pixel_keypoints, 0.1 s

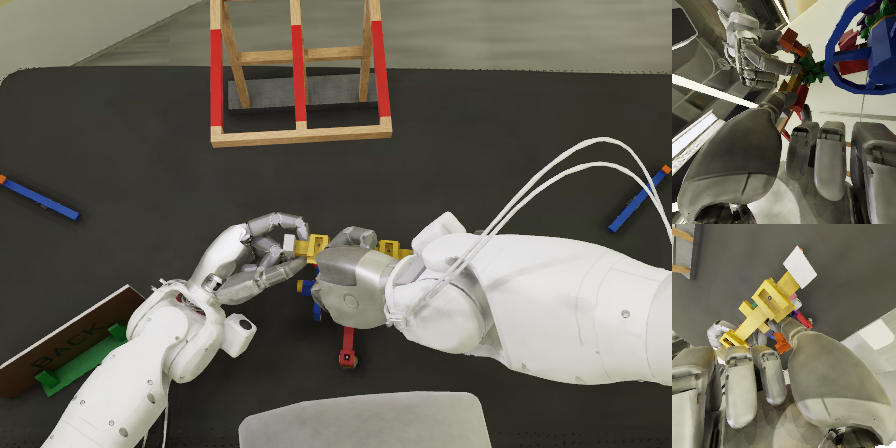R 21 58 828, -1 -24 97, 100 9 4, 11, tips -44 -82 192, -43 -99 194, -28 -73 100, -8 -77 94, 10 -85 84. L -39 31 845, 96 -7 -28, 10 -84 53, 14, tips -45 82 191, -45 103 189, -28 77 99, -7 79 94, 11 85 83. Camera 1015, 0 -32 -95

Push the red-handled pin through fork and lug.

R521623500508570500525572500t500500500i500500500m500500500 L384545500472527496470548504t500499500i500500500m500500500r500500500
